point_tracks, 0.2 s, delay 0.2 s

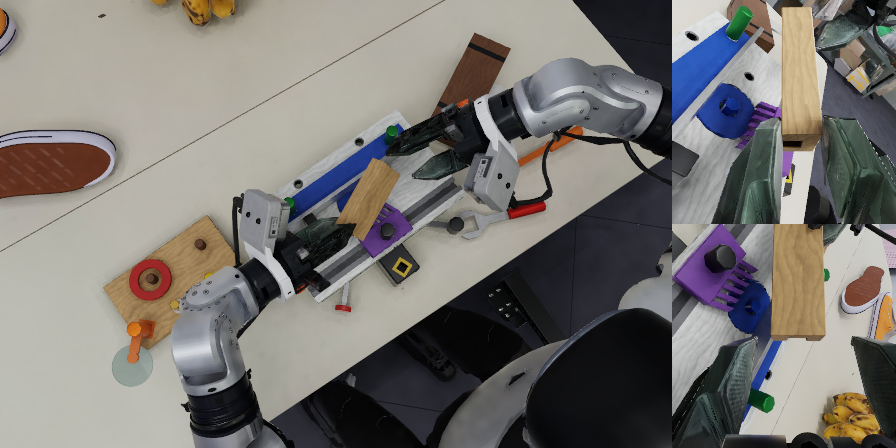R 82 -70 629, -79 34 51, -61 -38 -69, 55. L 8 2 639, 76 -50 42, 61 32 -73, 20. Camera 771, 1 -25 -97
0: (509.2, 114.7, 0.568)
1: (425.3, 176.4, 0.655)
2: (390.7, 146.3, 0.603)
10: (257.8, 282.4, 0.589)
11: (354.2, 231.4, 0.624)
12: (332.9, 220.3, 0.653)

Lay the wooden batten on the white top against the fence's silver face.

0: (490.8, 124.3, 0.582)
1: (410.5, 182.4, 0.670)
2: (375.5, 153.0, 0.617)
10: (257.8, 282.4, 0.589)
11: (348.9, 228.5, 0.631)
12: (338.2, 222.9, 0.646)
